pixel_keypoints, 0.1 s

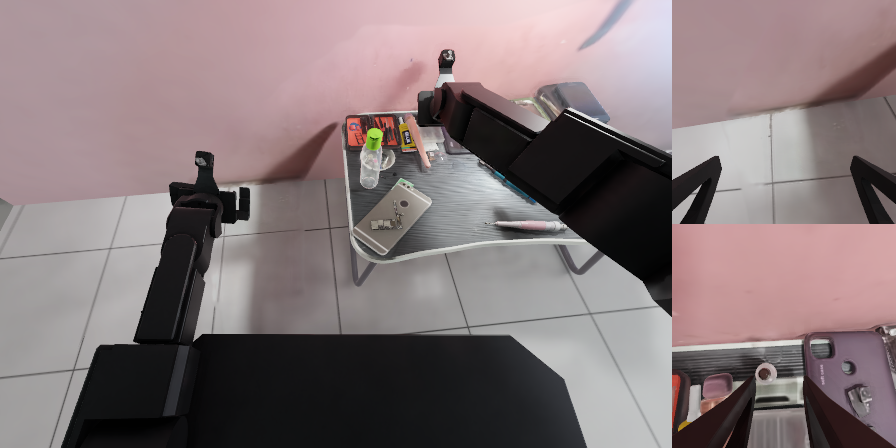R 221 -256 697, 1 -21 98, 100 0 -1, 36. L -254 -71 647, -11 -43 90, 99 6 15, 99. Base. Camera 503, -1 -50 -87

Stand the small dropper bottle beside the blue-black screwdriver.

R611325510583339509604339509 L368484500410455500357448501 B500500500
